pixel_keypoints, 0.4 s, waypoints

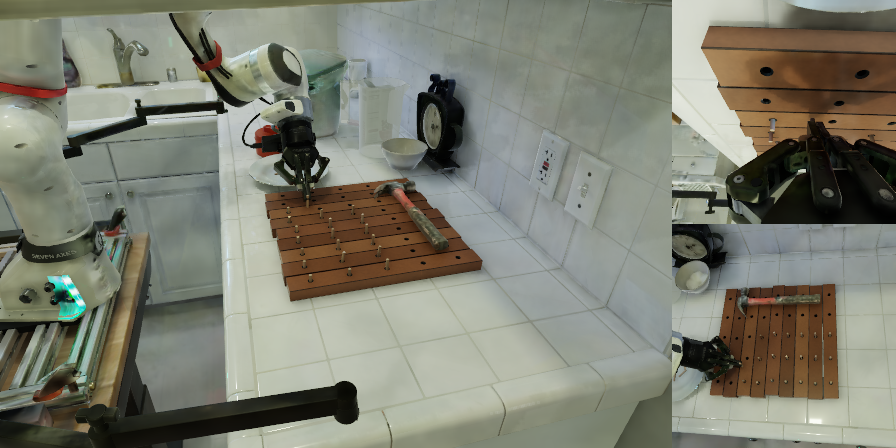R -66 -63 978, 15 97 -18, 97 -11 24, 4. Camera 500, 0 -86 -52

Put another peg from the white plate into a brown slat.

R465379490469455486477453484
